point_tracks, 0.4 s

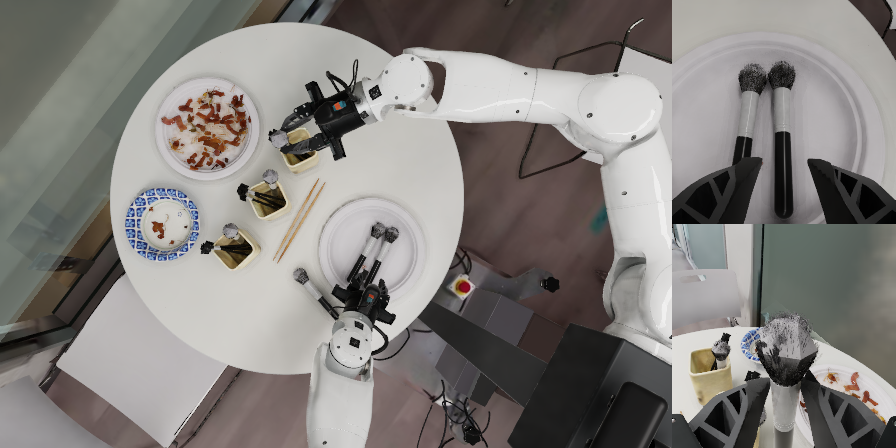R -102 -156 831, -87 33 36, -37 -93 -4, 18. L 89 127 1034, 27 -50 82, 90 44 -3, 30. Camera 1112, 0 -6 -100
0: (337.7, 115.3, 0.788)
1: (286.3, 151.1, 0.832)
2: (278.8, 132.3, 0.831)
10: (362.2, 311.4, 0.936)
11: (383.1, 282.3, 1.033)
12: (364.1, 272.9, 1.035)

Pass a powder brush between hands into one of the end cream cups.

0: (337.8, 124.7, 0.850)
1: (288.5, 153.3, 0.895)
2: (284.9, 144.1, 0.894)
10: (365.1, 302.5, 0.971)
11: (384.4, 274.7, 1.069)
12: (366.3, 266.0, 1.070)
